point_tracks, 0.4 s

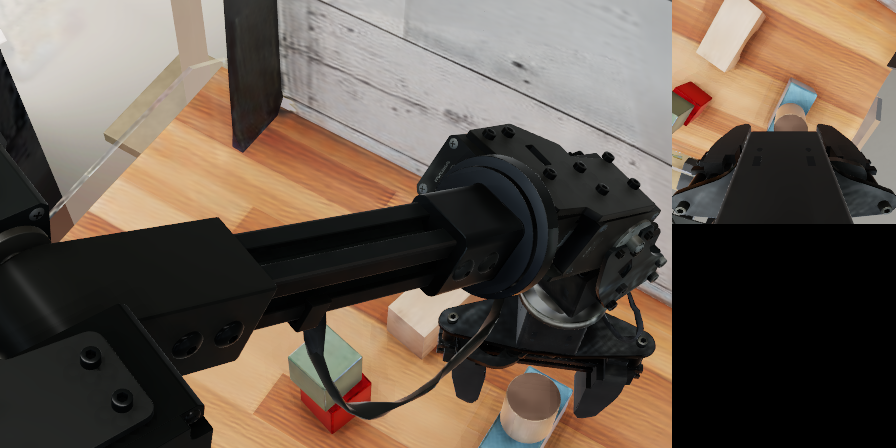R 100 81 582, -2 54 84, 99 12 -6, 53. Camera 609, 0 -55 -83
0: (573.6, 260.8, 0.481)
1: (458.8, 371.6, 0.584)
2: (599.7, 389.9, 0.579)

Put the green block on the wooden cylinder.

0: (482.6, 205.3, 0.466)
1: (392.2, 314.5, 0.574)
2: (531.4, 363.1, 0.558)
